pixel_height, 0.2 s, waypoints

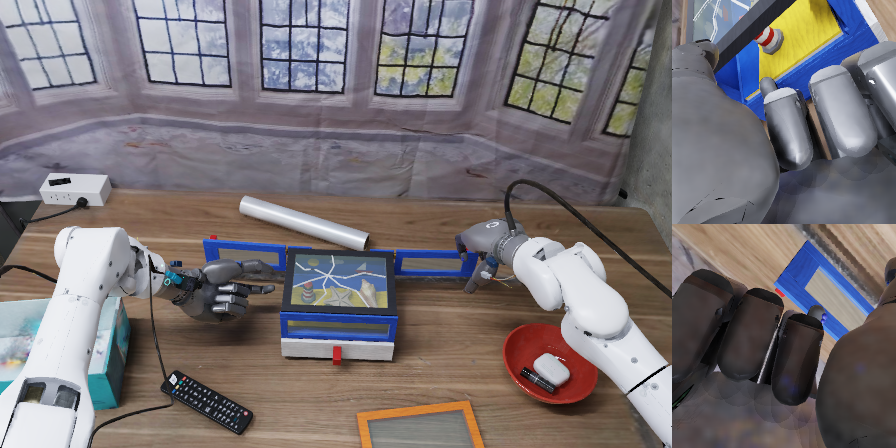R 266 767 684, 9 98 17, -2 17 -98, 54, tips -55 -129 238, -51 -196 238, -17 -140 136, 2 -141 135, 18 -144 125. L -99 789 677, 100 1 8, -2 100 1, 41, tips -62 140 229, -62 192 229, -28 144 137, -6 148 132, 11 152 128. Camera 918, 2 69 72, 100 -3 0

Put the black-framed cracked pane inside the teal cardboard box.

R470273151500500500503t500500500i500501500 L271279129499497498499m500500500l500500500
